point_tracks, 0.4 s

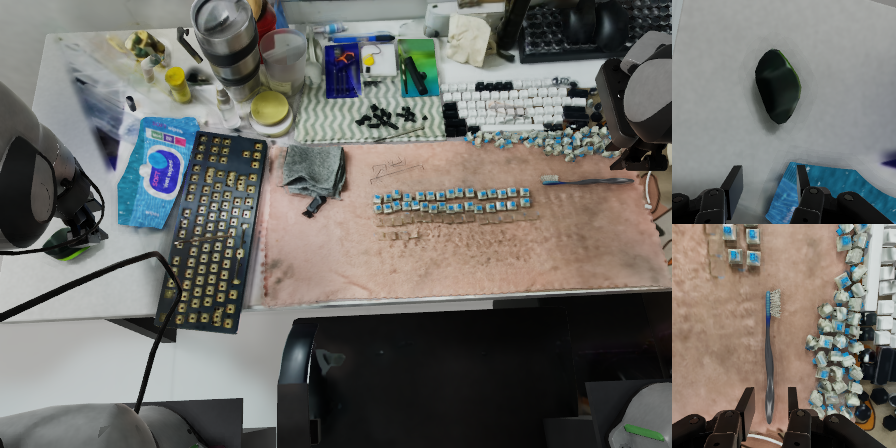R 455 -111 812, 1 35 94, -3 -94 35, 30. L -379 -4 794, -5 34 94, -31 -90 31, 47. Camera 811, -1 -35 -94
0: (661.9, 114.4, 0.700)
1: (620.7, 169.2, 0.803)
2: (613.7, 141.8, 0.821)
10: (60.9, 190.8, 0.682)
11: (93.0, 203.0, 0.805)
12: (99.5, 240.8, 0.784)

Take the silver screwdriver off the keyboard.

0: (663.7, 115.0, 0.692)
1: (622.0, 170.8, 0.796)
2: (615.0, 143.3, 0.813)
10: (151.6, 195.5, 0.670)
11: (166.9, 209.3, 0.790)
12: (171.1, 242.5, 0.773)
